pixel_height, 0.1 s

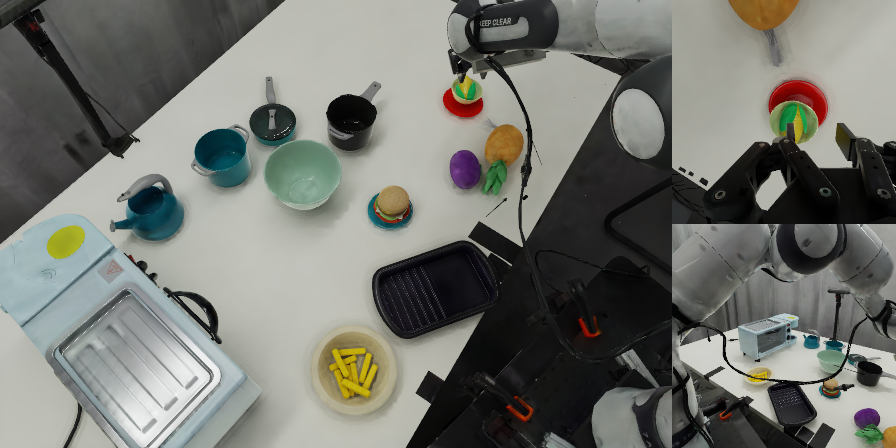R 313 761 768, 7 99 15, -98 9 -16, 47. Camera 890, 0 89 45, 100 0 0

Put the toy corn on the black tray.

R470074108500504500499
